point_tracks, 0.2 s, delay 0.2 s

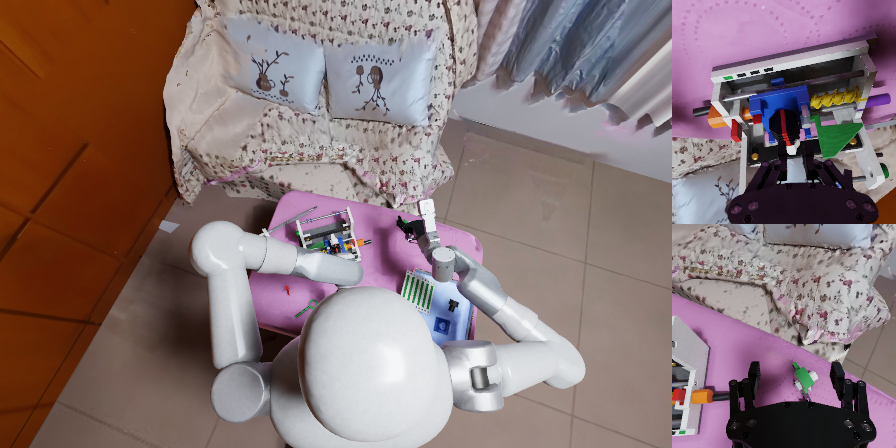R 254 -21 1120, -15 -54 83, 98 -19 5, 69. L 1 110 1165, -9 -7 99, -99 6 -9, 15. Camera 1262, -2 -37 -93
0: (424.4, 238.0, 1.020)
1: (398.4, 220.2, 1.118)
2: (423.9, 215.1, 1.122)
10: (339.9, 261.4, 1.046)
11: (331.3, 255.7, 1.164)
12: (341.3, 255.0, 1.167)

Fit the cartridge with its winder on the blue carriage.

0: (424.4, 238.0, 1.020)
1: (398.4, 220.2, 1.118)
2: (424.0, 215.1, 1.122)
10: (341.4, 271.2, 1.041)
11: (333.6, 269.4, 1.159)
12: (343.6, 270.9, 1.161)
